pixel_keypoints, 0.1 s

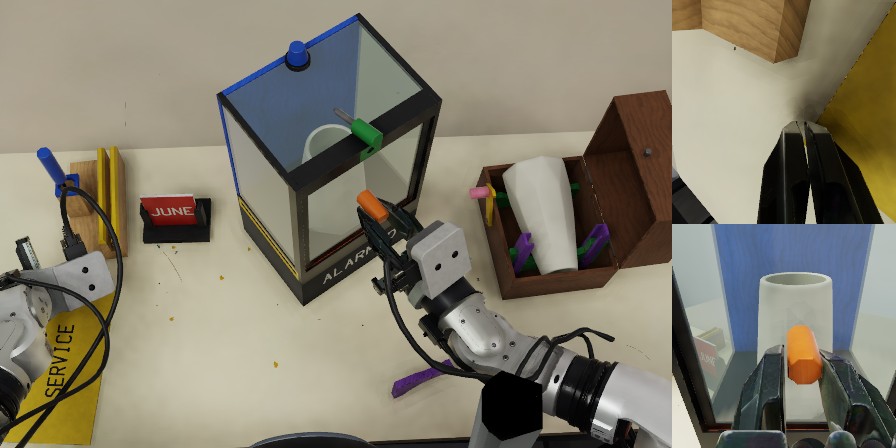R 38 -14 785, -59 -72 36, 81 -53 27, 16. L -344 65 922, -19 -15 97, 29 93 21, 2. Camera 875, 1 -44 -90

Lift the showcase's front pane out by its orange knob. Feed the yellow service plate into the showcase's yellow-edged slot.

R615613497530484499546468493 L198659488223628490217608491
